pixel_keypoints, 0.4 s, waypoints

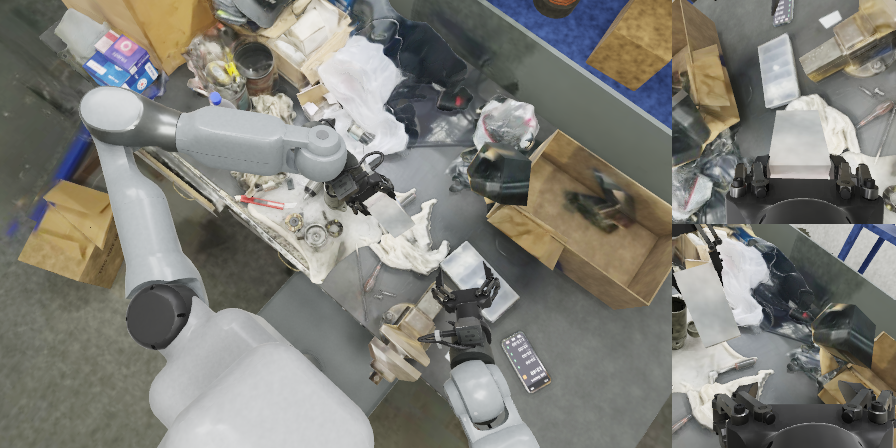R 273 94 1002, 12 -60 79, 93 -20 -30, 89. L 109 -41 1066, 51 31 80, -79 55 28, 60. Camera 1322, 0 -25 -97

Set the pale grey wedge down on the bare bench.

R621603499591553501641535499 L564448475568490478594473480
